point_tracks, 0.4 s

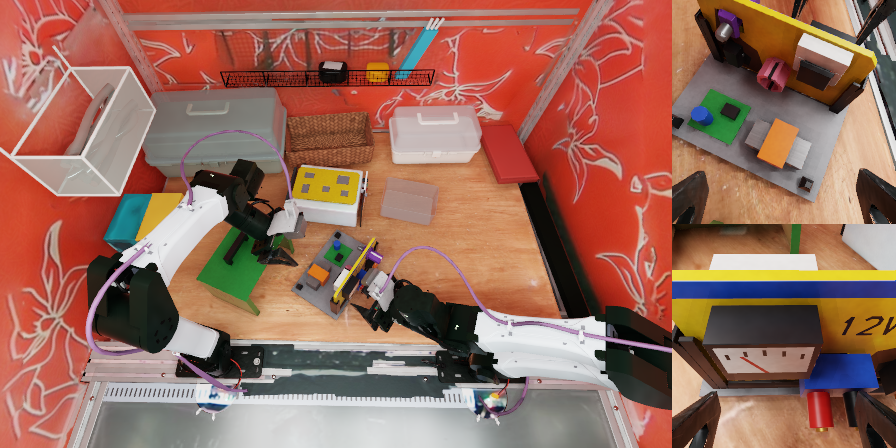R 66 164 785, -68 -18 71, 58 -73 37, 72. L -90 56 759, 69 50 52, -15 80 -58, 75. Camera 845, -2 -51 -86
0: (406.3, 312.3, 0.700)
1: (353.1, 309.8, 0.768)
2: (374.3, 278.4, 0.802)
10: (252.9, 222.0, 0.697)
11: (291.7, 267.0, 0.731)
12: (300.8, 231.7, 0.786)

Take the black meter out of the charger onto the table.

0: (398.0, 306.6, 0.698)
1: (343.4, 304.3, 0.759)
2: (364.7, 272.3, 0.795)
10: (284.6, 229.5, 0.740)
11: (312.4, 280.7, 0.741)
12: (336.2, 248.2, 0.781)
